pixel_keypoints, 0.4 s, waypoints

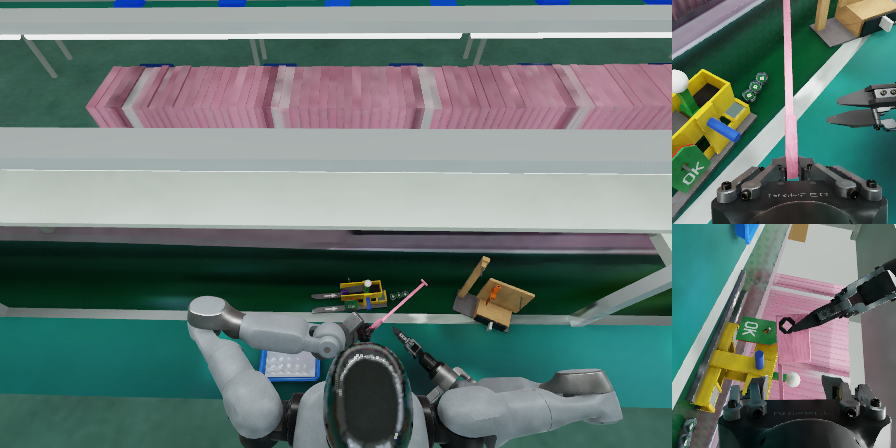R 208 378 1228, -68 -57 46, -19 -47 -86, 56. L 128 371 1239, 51 14 85, 61 64 -47, 12. Camera 1383, -2 -57 -82

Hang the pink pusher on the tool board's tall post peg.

R585696504559661506558656498 L523658503541656505537648500
